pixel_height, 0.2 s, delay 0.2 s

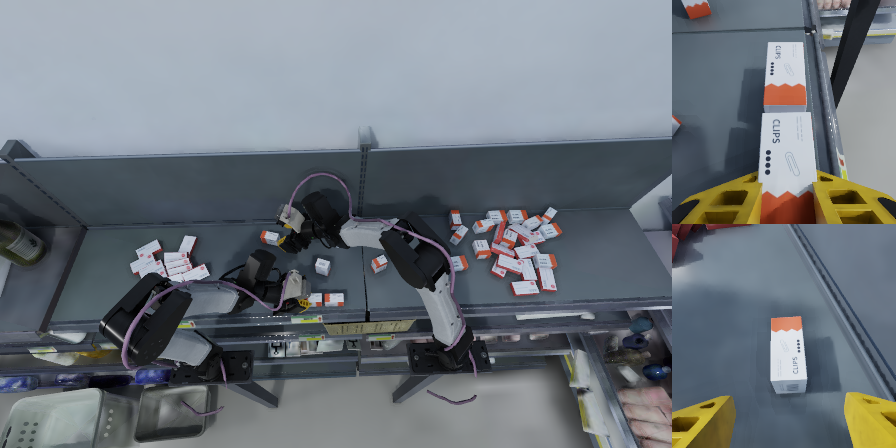R -164 886 528, -80 56 21, 25 0 97, 56. L -89 920 336, 82 57 3, 3 1 -100, 19. Camera 953, -1 84 54, 100 1 0

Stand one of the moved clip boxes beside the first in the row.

R285234067500500500500 L309299028499498499481
